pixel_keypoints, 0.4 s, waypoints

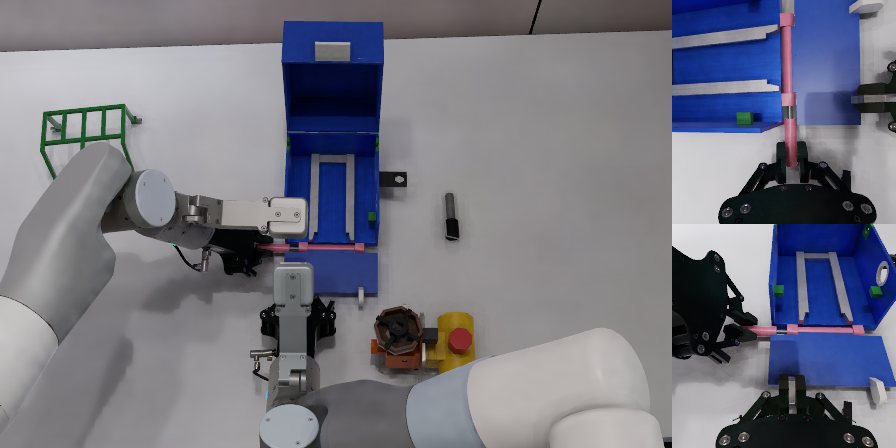R -45 86 1091, 1 -57 82, 100 1 0, 6. L -93 28 1120, 48 20 85, -1 98 -22, 10. Camera 1039, 0 -45 -89

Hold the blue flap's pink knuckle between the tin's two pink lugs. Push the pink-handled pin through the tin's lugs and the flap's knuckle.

R460705500456604500472604500 L382505500438544500439522498
